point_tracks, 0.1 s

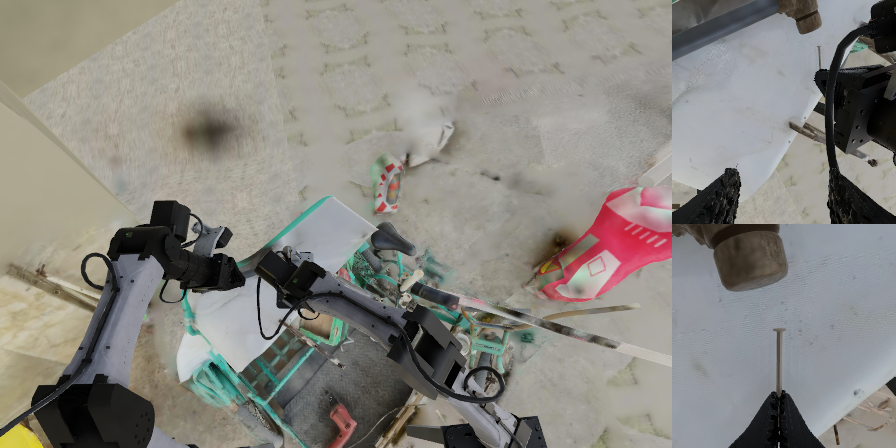R -92 176 919, -12 24 96, 99 2 12, 3. L -220 122 791, 46 35 82, 89 -13 -44, 47. Camera 916, -2 -47 -88
0: (300.2, 292.3, 0.803)
1: (293.9, 295.4, 0.918)
2: (303.3, 295.3, 0.920)
10: (188.2, 267.2, 0.692)
11: (244.6, 280.7, 0.776)
12: (220.5, 282.6, 0.805)

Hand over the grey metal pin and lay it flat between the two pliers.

0: (301.1, 291.6, 0.812)
1: (295.8, 294.5, 0.927)
2: (303.9, 294.5, 0.929)
10: (187.9, 264.5, 0.694)
11: (244.2, 276.3, 0.779)
12: (219.7, 278.4, 0.808)
